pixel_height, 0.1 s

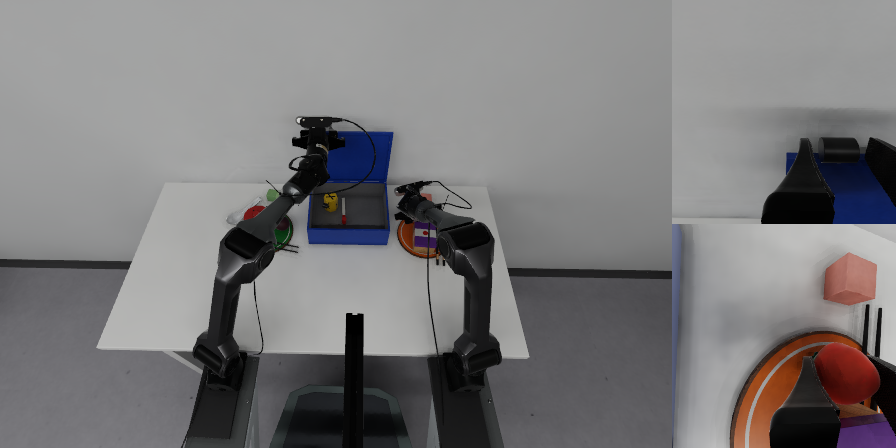R 275 951 666, 34 85 40, 93 -38 1, 42. L -50 688 786, 3 27 96, 100 0 -3, 50. Camera 988, -1 83 55, 100 1 0

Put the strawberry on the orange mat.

R420216032500501500486 L321130300500500500501
